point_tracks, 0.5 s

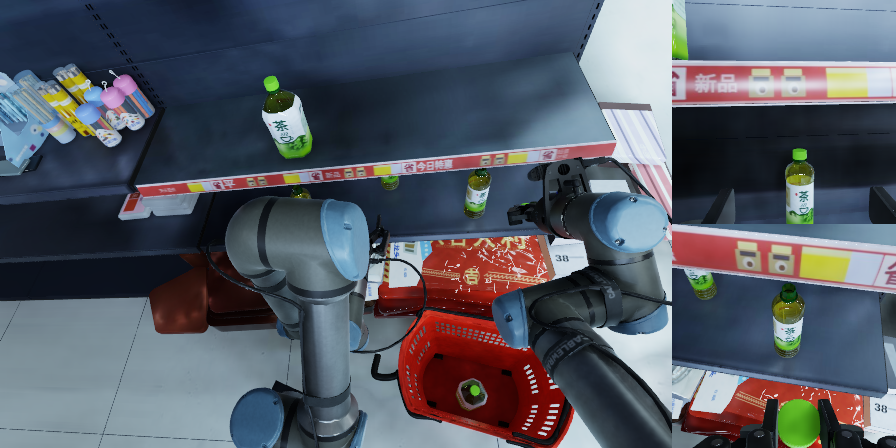R 401 -33 771, 9 -12 99, 97 -20 -11, 29. L 64 -22 919, 18 -86 48, 96 4 -27, 87. Camera 674, -19 -52 -83
0: (555.4, 213.5, 0.652)
1: (514.7, 210.8, 0.774)
2: (538.9, 206.0, 0.768)
10: (354.4, 258.7, 0.862)
11: (382.9, 216.1, 0.904)
12: (341.0, 214.5, 0.934)

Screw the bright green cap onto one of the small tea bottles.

0: (585.8, 226.3, 0.554)
1: (541.0, 218.2, 0.674)
2: (552.2, 215.9, 0.672)
10: (354.3, 258.7, 0.862)
11: (382.9, 216.0, 0.904)
12: (340.8, 214.5, 0.934)
